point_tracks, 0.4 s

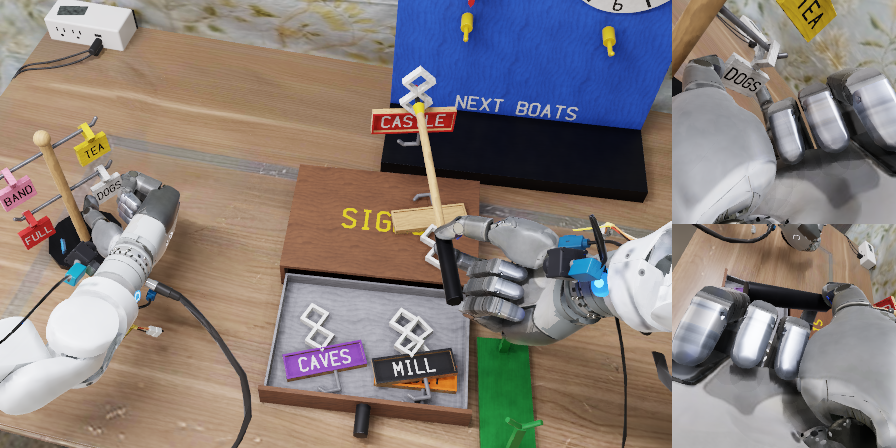R 106 14 778, -89 -31 34, -5 -66 -75, 12, tips -39 -149 230, -39 -171 232, -15 -140 134, 6 -140 130, 26 -146 123. L -308 -46 1046, -68 -58 44, 73 -54 41, 39, tips -44 147 226, -44 198 227, -16 156 126, 5 157 121, 24 162 112. Camera 883, 0 -60 -80
0: (560.6, 278.3, 0.738)
1: (441.6, 248.5, 0.790)
2: (443.1, 227.9, 0.766)
3: (-0.039, -0.149, 0.230)
4: (-0.039, -0.171, 0.232)
5: (-0.015, -0.140, 0.134)
6: (0.006, -0.140, 0.130)
7: (0.026, -0.146, 0.123)
10: (158.7, 242.7, 0.993)
11: (125.5, 178.4, 1.059)
12: (88.2, 201.2, 1.034)
13: (-0.044, 0.147, 0.226)
14: (-0.044, 0.198, 0.227)
15: (-0.016, 0.156, 0.126)
16: (0.005, 0.157, 0.121)
17: (0.024, 0.162, 0.112)

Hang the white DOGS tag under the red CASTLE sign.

0: (560.6, 278.5, 0.738)
1: (441.8, 244.9, 0.786)
2: (442.8, 232.0, 0.770)
3: (-0.039, -0.148, 0.231)
10: (159.0, 240.9, 0.991)
11: (113.6, 184.0, 1.048)
12: (100.9, 191.7, 1.040)
14: (-0.045, 0.199, 0.227)
